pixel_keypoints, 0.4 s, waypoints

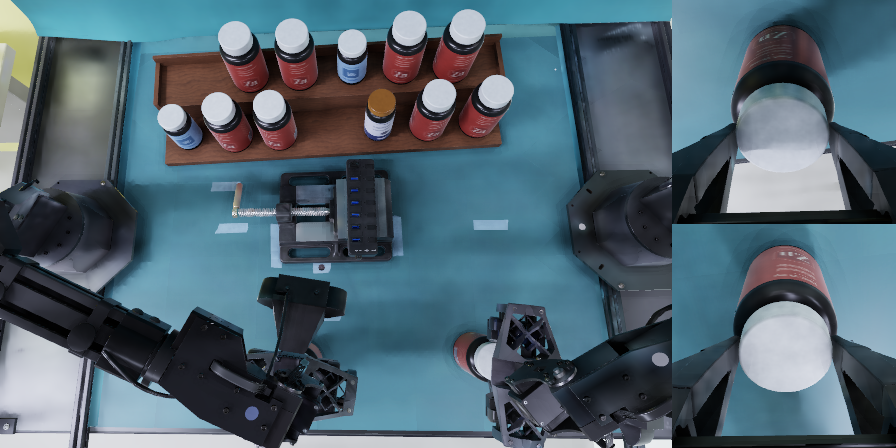R 214 184 521, 6 20 98, -11 98 -19, 49. L -53 199 527, -1 20 98, 99 16 -2, 48. Camera 676, -3 -22 -97

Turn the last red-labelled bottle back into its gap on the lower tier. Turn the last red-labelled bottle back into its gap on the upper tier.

R701664325664626363642686368 L408682267453690316416644330
